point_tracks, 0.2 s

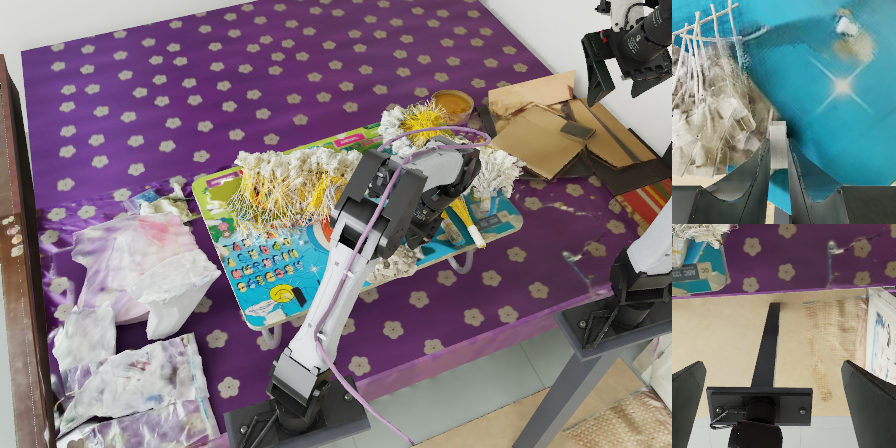R 485 -229 1049, -15 25 96, 95 -23 21, 87. L 152 35 1201, -38 44 82, 44 -69 58, 10. Camera 977, 0 -63 -78
0: (658.5, 58.0, 0.934)
1: (586.5, 98.8, 1.038)
2: (638.7, 87.7, 1.060)
10: (442.9, 214.6, 1.103)
11: (414.3, 236.2, 1.210)
12: (408.7, 246.9, 1.192)

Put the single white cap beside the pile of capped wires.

0: (658.5, 57.9, 0.934)
1: (586.5, 98.7, 1.037)
2: (638.7, 87.7, 1.060)
10: (444.3, 207.5, 1.093)
11: (414.6, 231.1, 1.197)
12: (410.4, 238.7, 1.185)
